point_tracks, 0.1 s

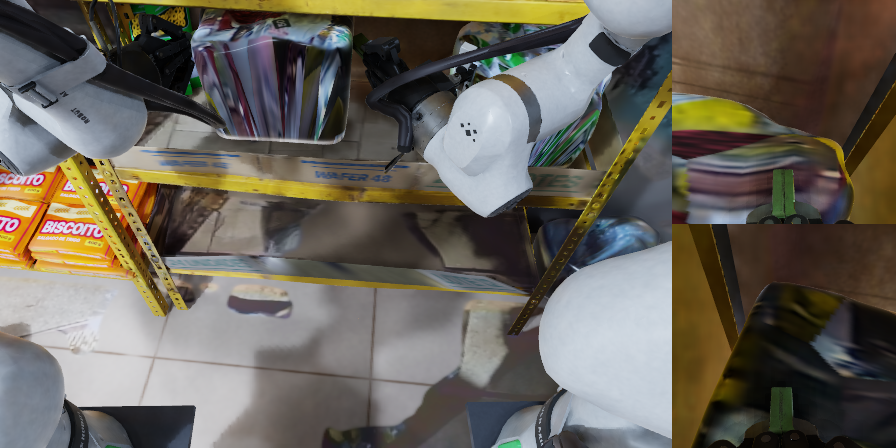R 37 -281 771, -55 -75 37, 5 42 91, 1. L -219 -293 778, 51 -62 59, -14 -74 -66, 0. Camera 1230, 1 -58 -82
0: (406.3, 93.2, 0.726)
1: (359.9, 38.2, 0.762)
2: (359.9, 48.1, 0.780)
10: (139.8, 71.0, 0.707)
11: (194.7, 31.1, 0.772)
12: (198.8, 43.7, 0.785)

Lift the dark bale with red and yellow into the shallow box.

0: (393.3, 79.1, 0.744)
1: (349.5, 25.3, 0.780)
2: (350.1, 35.1, 0.798)
10: (155.8, 56.8, 0.725)
11: (207.4, 17.9, 0.788)
12: (211.4, 30.7, 0.802)
